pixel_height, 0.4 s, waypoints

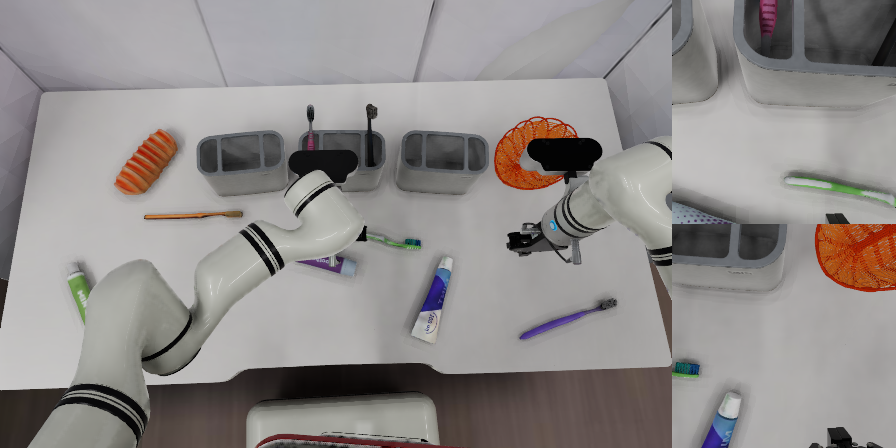R 315 764 197, 0 100 1, 100 0 2, 0. L 17 822 233, 9 98 16, 100 -10 0, 0. Camera 877, 1 95 30, 100 -1 0

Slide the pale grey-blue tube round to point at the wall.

R523250113500500500500 L344238053499501500500
